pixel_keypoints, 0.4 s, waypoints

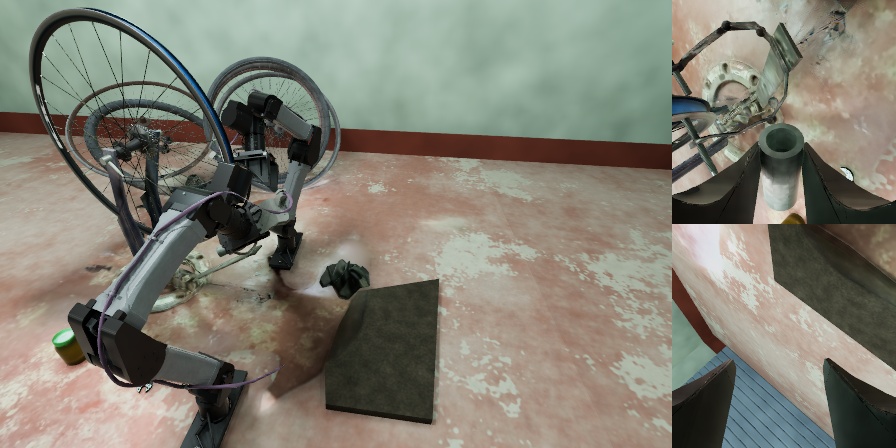R -183 -106 989, 7 98 -18, 14 16 98, 57. L -228 42 854, 12 23 97, 43 86 -25, 26. Camera 817, 0 -84 -54

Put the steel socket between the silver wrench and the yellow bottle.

R431382498428439496438450504 L340542462366568466360561458
